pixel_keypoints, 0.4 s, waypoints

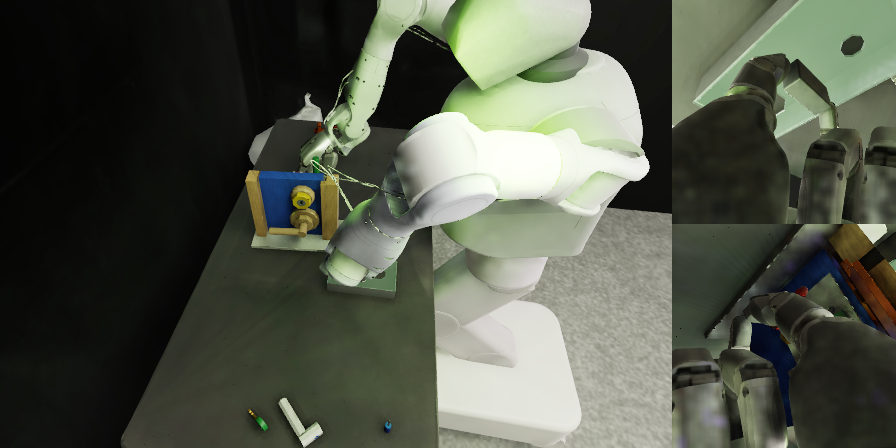R -72 -107 1144, -9 90 43, 98 15 -10, 7, tips -45 -83 193, -44 -96 193, -29 -73 101, -9 -76 96, 11 -84 87. L 61 108 974, -16 61 78, 12 -77 62, 44, tips -49 70 198, -48 123 197, -23 80 98, -2 81 92, 15 86 84. Camera 826, 0 -70 -72

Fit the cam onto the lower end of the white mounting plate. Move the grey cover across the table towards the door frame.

R478386500472445500478447500t500500500 L536520494526543499523583490t497494501i497507501m500500500
